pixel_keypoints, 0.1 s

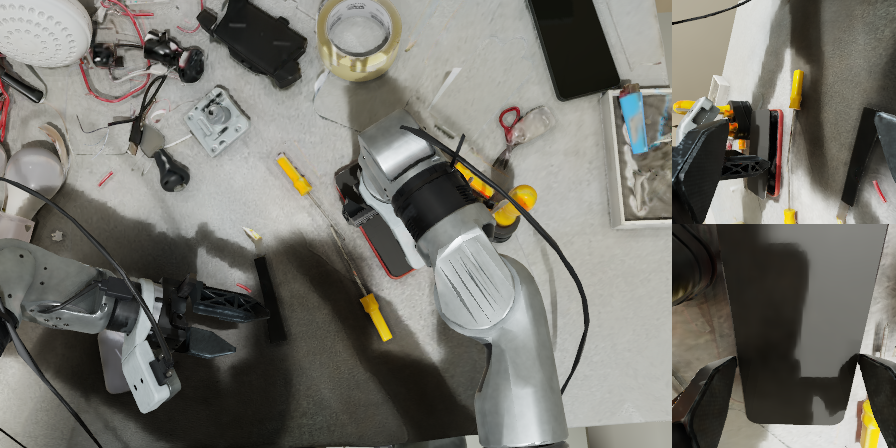R 52 -26 813, -2 17 98, -86 50 -10, 66. L -95 107 709, 87 25 42, -49 48 73, 78. Camera 832, 0 -18 -98

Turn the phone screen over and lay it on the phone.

R556429499574442499519490500 L289622500388684502428629498
